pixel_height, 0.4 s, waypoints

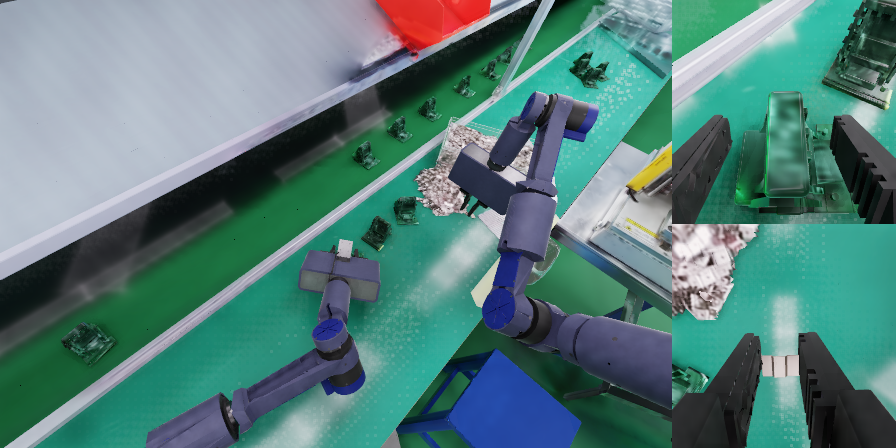R 357 595 478, 1 100 1, 68 0 -73, 15. L 57 627 365, 14 57 81, 99 -1 -16, 44. Base. Head -8 55. Camera 678, 5 82 58, 100 -6 0

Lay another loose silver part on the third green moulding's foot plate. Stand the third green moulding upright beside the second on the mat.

R467209085500502500485 L344255077500500500501 B500500500 E500499
